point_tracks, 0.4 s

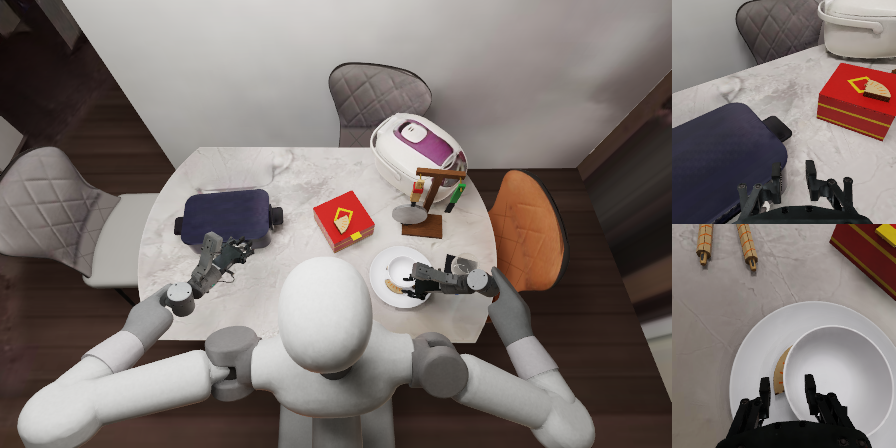R 234 201 1158, -67 15 72, 17 -92 35, 33. L -284 58 1105, 47 -56 68, 87 43 -24, 23. Camera 1202, -1 -47 -88
0: (440.2, 284.7, 1.071)
1: (406.8, 293.6, 1.149)
2: (408.5, 277.8, 1.167)
10: (218.0, 267.5, 1.023)
11: (250.4, 245.8, 1.100)
12: (239.2, 239.7, 1.110)

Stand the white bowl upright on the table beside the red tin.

0: (433.0, 285.1, 1.089)
1: (401.0, 289.1, 1.172)
2: (401.7, 283.2, 1.179)
10: (218.1, 267.5, 1.023)
11: (250.3, 245.8, 1.100)
12: (239.4, 239.8, 1.110)
